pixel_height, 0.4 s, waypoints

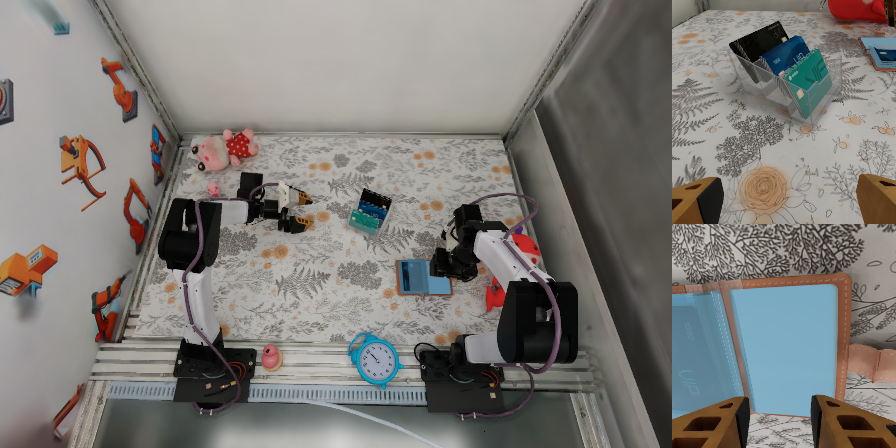R 276 899 341, -15 99 1, 98 15 -10, 31. L -91 882 530, 96 27 7, 8 -2 -100, 66. Camera 946, -1 87 48, 100 1 0

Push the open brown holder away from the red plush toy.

R433272039499487512499 L309212064500501500501
